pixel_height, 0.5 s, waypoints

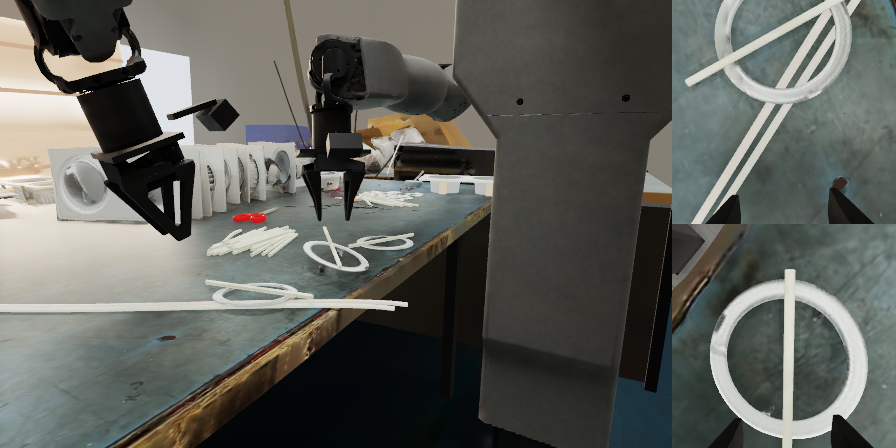R -3 116 656, 3 99 -15, -98 0 -18, 39. L -169 95 458, 27 94 20, 60 0 -80, 39. Camera 196, 0 20 98, 100 0 0

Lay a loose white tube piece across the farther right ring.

R333189114500501500501 L172226101500500500501
